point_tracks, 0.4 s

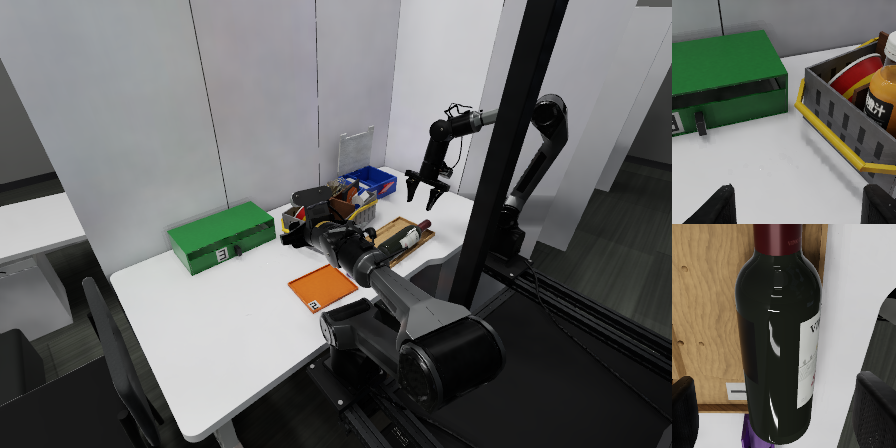R 259 -68 1044, -21 90 39, 70 42 -58, 61. L -67 7 757, -36 -11 93, 92 -22 33, 49. Camera 662, 0 -84 -54
0: (432.2, 164.4, 0.997)
1: (408.9, 197.1, 1.068)
2: (431.2, 207.0, 1.021)
10: (323.6, 234.6, 0.646)
11: (320.5, 223.6, 0.768)
12: (291.4, 230.6, 0.746)

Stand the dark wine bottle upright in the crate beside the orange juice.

0: (429.6, 173.7, 1.007)
1: (404.4, 204.2, 1.082)
2: (430.7, 216.7, 1.027)
10: (323.6, 234.4, 0.646)
11: (320.7, 223.4, 0.769)
12: (291.0, 230.5, 0.745)
